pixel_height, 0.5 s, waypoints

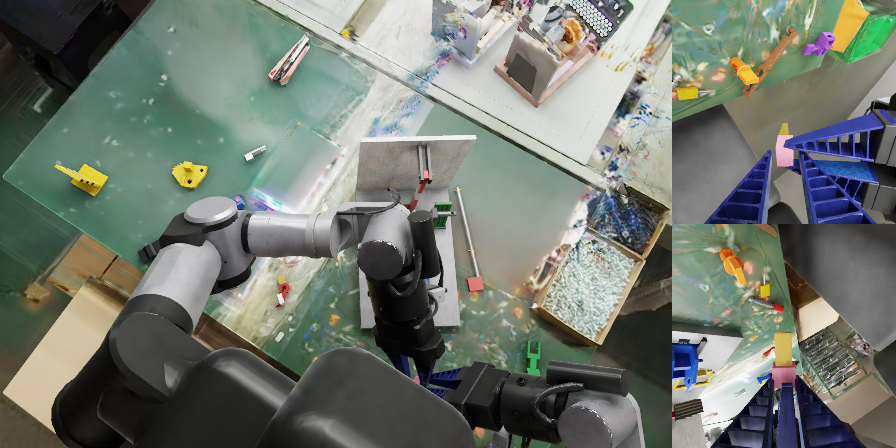R 145 940 -8, -68 73 10, -59 -46 -66, 22. L 136 941 -2, 25 68 -69, 77 -58 -29, 29. Camera 1130, 0 96 28, 100 0 0

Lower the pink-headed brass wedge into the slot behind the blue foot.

R422385191500500500478 L417384185500500500471
